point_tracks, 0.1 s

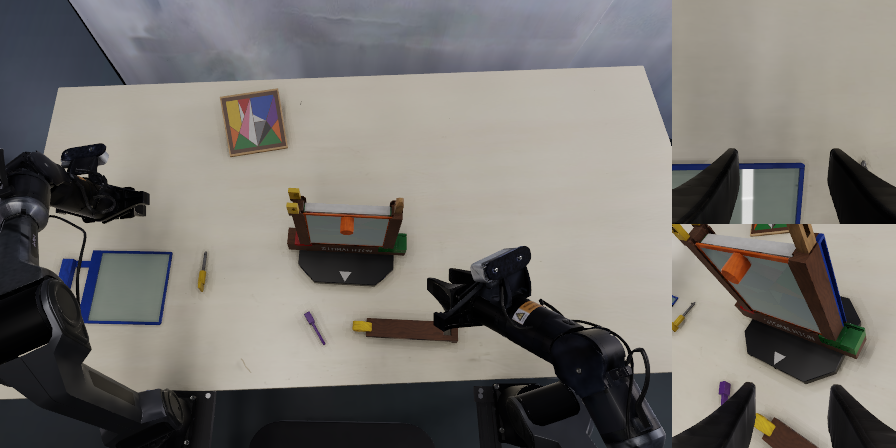R 164 86 697, -54 -27 79, 84 -26 48, 37. L -385 -25 861, 18 16 97, 98 -10 -16, 46. Camera 907, -1 -37 -93
0: (513.8, 315.8, 0.602)
1: (431.6, 287.7, 0.683)
2: (459.3, 275.4, 0.711)
10: (81.5, 196.0, 0.744)
11: (143.7, 208.5, 0.855)
12: (111.3, 212.1, 0.866)

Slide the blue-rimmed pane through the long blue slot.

0: (513.3, 316.2, 0.603)
1: (431.0, 288.8, 0.685)
2: (459.3, 276.1, 0.713)
10: (51.5, 207.9, 0.759)
11: (111.2, 228.6, 0.870)
12: (77.3, 229.8, 0.875)
